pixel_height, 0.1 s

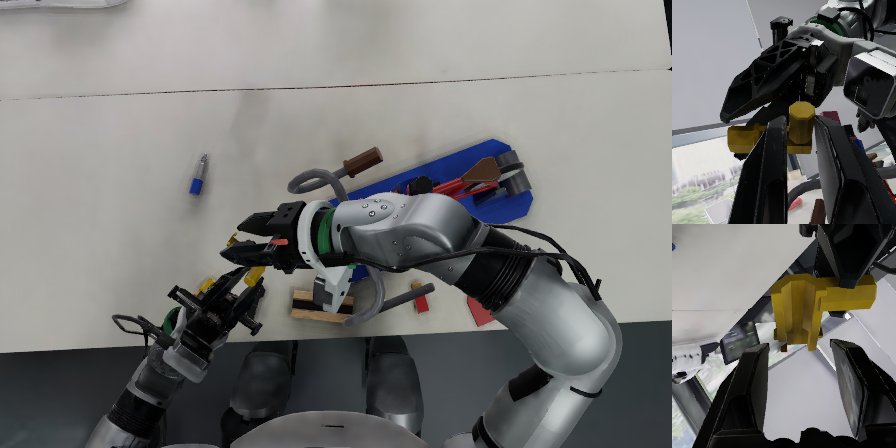R -111 593 71, -86 51 2, -34 -56 -76, 33. L -100 608 31, 64 -59 49, 75 32 -59, 12. Camera 862, -1 99 15, 100 1 0

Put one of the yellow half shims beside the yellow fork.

R236240266499501500501 L250279254500500500488
